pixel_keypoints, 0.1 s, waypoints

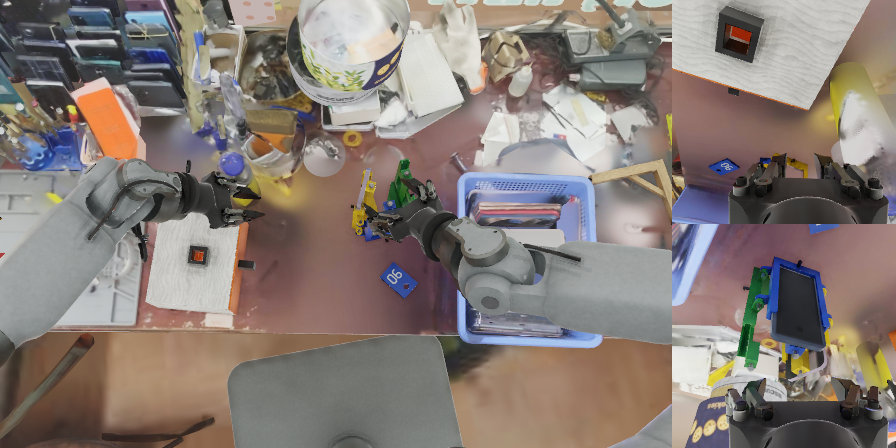R 81 -50 1080, -39 -38 84, -82 56 -13, 76. L -137 -31 1143, 58 7 81, -26 -93 27, 33. Camera 1228, 0 -25 -97

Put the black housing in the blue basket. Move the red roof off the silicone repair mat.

R580516494579449495524485497 L341485490386467493398501495
